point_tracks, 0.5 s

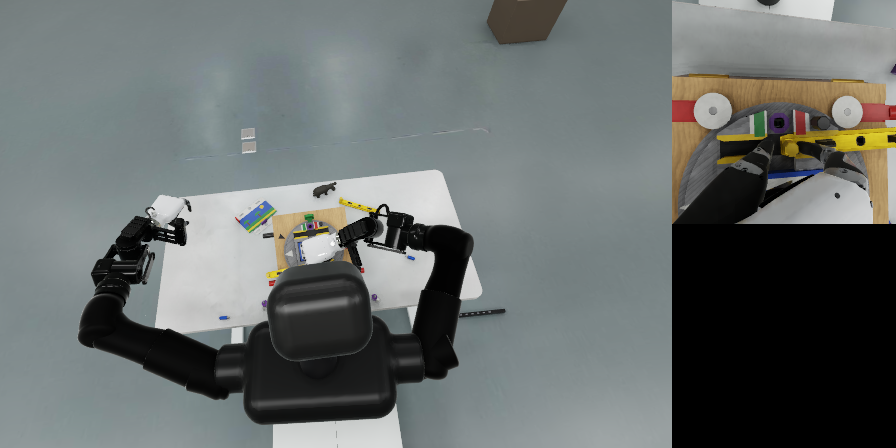R -63 139 1122, -10 54 84, -98 11 -19, 21, tips -3 144 197, -3 169 212, -20 118 166, -41 123 160, -62 131 156. L -485 -25 1143, 24 20 95, 13 -98 18, 32, tips 13 116 202, 14 168 216, 27 115 170, 49 119 164, 70 124 158. Camera 1151, -1 -49 -87
0: (318.5, 249.2, 1.021)
1: (322.7, 266.1, 1.126)
2: (310.1, 267.8, 1.118)
3: (-0.003, 0.144, 0.197)
4: (-0.003, 0.169, 0.212)
5: (-0.020, 0.118, 0.166)
6: (-0.041, 0.123, 0.160)
7: (-0.062, 0.131, 0.156)
10: (163.1, 207.3, 1.029)
11: (190.6, 208.7, 1.148)
12: (187.4, 223.9, 1.138)
13: (0.013, 0.116, 0.202)
14: (0.014, 0.168, 0.216)
15: (0.027, 0.115, 0.170)
16: (0.049, 0.119, 0.164)
17: (0.070, 0.124, 0.158)

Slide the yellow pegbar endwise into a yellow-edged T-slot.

0: (320.2, 249.2, 1.022)
1: (325.1, 266.1, 1.126)
2: (310.9, 268.1, 1.118)
3: (-0.003, 0.145, 0.196)
5: (-0.019, 0.118, 0.166)
10: (163.0, 207.3, 1.029)
11: (190.5, 208.9, 1.147)
12: (187.5, 223.7, 1.139)
14: (0.014, 0.169, 0.216)
